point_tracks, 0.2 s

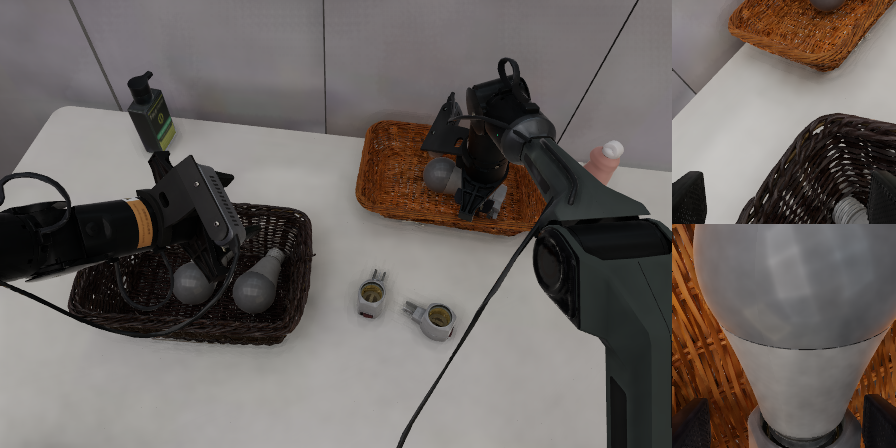R 228 -49 797, 16 43 89, 43 -84 32, 64. L -123 -22 622, 61 -17 77, 49 85 -21, 68. Camera 675, 0 -56 -83
0: (487.7, 151.3, 0.690)
1: (470.7, 215.5, 0.783)
2: (488.8, 171.9, 0.810)
10: (149.5, 222.0, 0.529)
11: (253.0, 236.4, 0.613)
12: (221.1, 176.6, 0.631)

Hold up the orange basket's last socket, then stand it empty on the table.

0: (487.9, 150.2, 0.690)
1: (471.2, 213.4, 0.785)
2: (489.2, 169.2, 0.811)
